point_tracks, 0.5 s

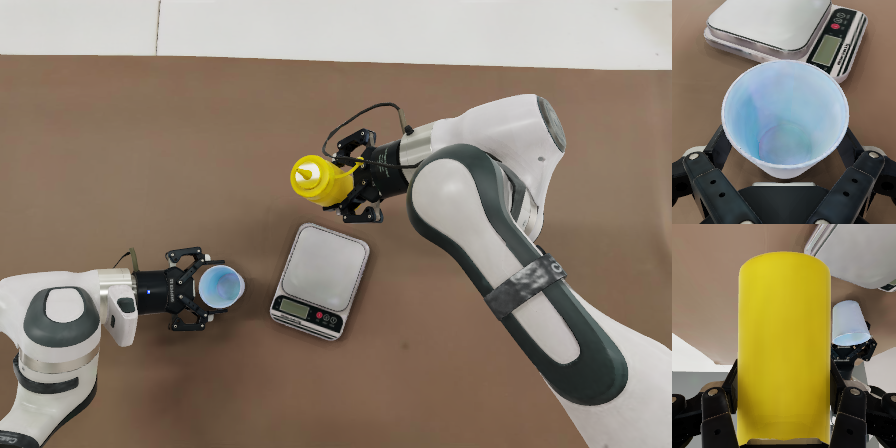R -13 -58 694, -73 15 67, 7 99 -14, 64. L -212 119 818, 80 1 60, 9 99 -14, 88. Camera 872, 2 -14 -99
0: (387.5, 171.2, 0.614)
1: (326.1, 163.0, 0.700)
2: (329.5, 213.5, 0.688)
10: (159.3, 291.5, 0.746)
11: (226.6, 314.7, 0.810)
12: (223.5, 258.2, 0.825)

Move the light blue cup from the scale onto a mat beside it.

0: (387.5, 171.2, 0.614)
1: (326.9, 174.8, 0.697)
2: (328.7, 201.5, 0.691)
10: (146.3, 293.6, 0.735)
11: (215.7, 316.7, 0.800)
12: (212.6, 259.4, 0.814)
